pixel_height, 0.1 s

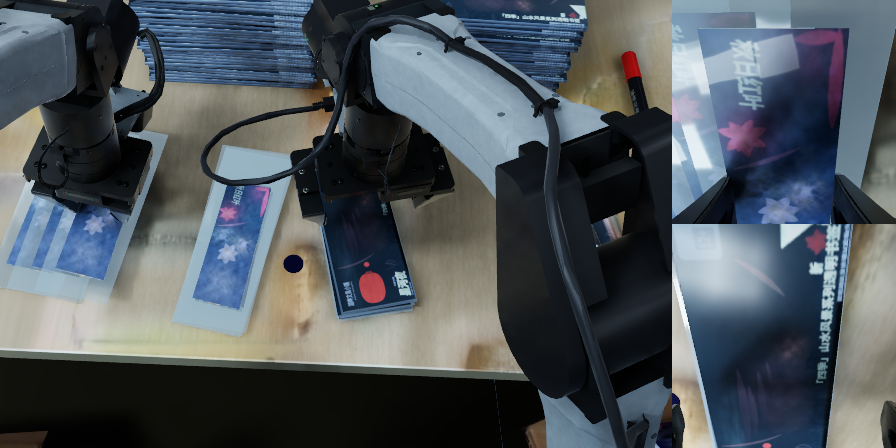R 64 660 364, 3 100 0, 98 -2 21, 97. L -207 681 367, -10 99 -3, 98 9 -18, 47. Camera 714, 4 89 46, 100 -5 0

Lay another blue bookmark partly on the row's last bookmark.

R359211041500501501501 L095202030503500501494
